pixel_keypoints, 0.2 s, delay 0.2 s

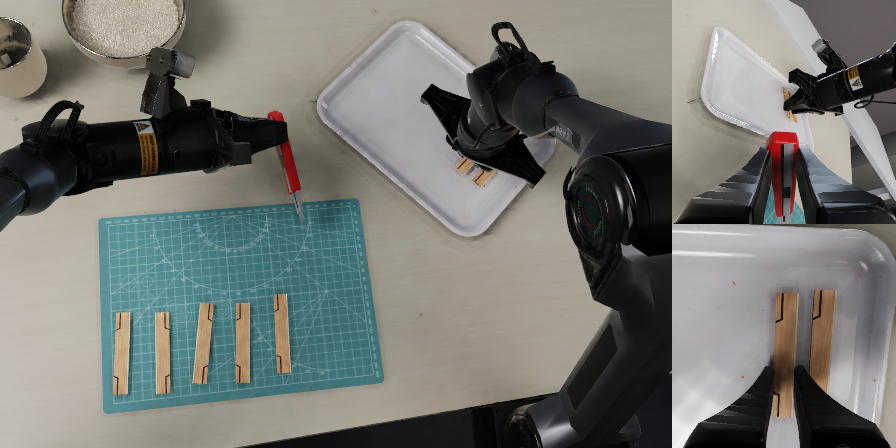R 171 -88 935, 8 19 98, 74 65 -18, 14. L -71 -100 818, 88 -15 45, 48 24 -84, 17. Camera 850, 10 -33 -94

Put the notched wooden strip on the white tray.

R651340495633378495646394498 L325378501438363509431359492
